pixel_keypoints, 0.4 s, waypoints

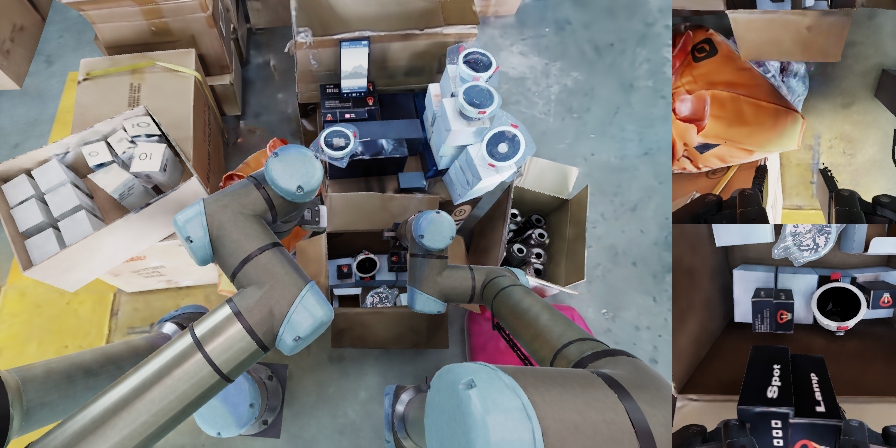R 180 28 984, -1 5 100, -100 3 -2, 50. L -145 33 749, -29 33 90, 4 94 -33, 38. Camera 1268, 1 -40 -92

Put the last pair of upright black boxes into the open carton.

R577523507578525506556526506 L438495500
